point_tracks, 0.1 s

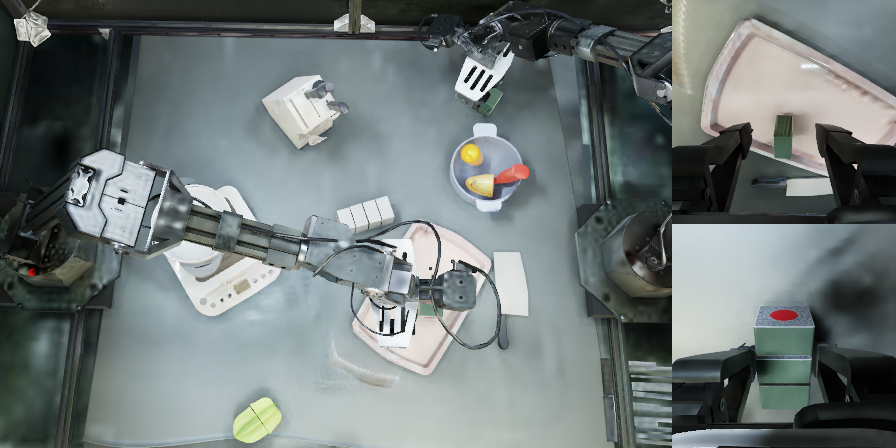R 252 -229 1164, 0 29 96, 56 -79 24, 36. L 100 122 1002, 25 29 92, 5 -96 29, 52. Camera 1064, 1 -29 -96
0: (494.3, 58.5, 1.049)
1: (470.3, 106.4, 1.157)
2: (486.5, 82.6, 1.171)
10: (387.8, 288.1, 0.891)
11: (402.5, 281.0, 1.012)
12: (401.4, 327.9, 0.991)

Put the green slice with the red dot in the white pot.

0: (494.5, 60.3, 1.050)
1: (472.3, 105.3, 1.160)
2: (485.0, 86.8, 1.170)
10: (402.1, 290.9, 0.896)
11: (415.0, 283.4, 1.017)
12: (414.2, 330.4, 0.996)
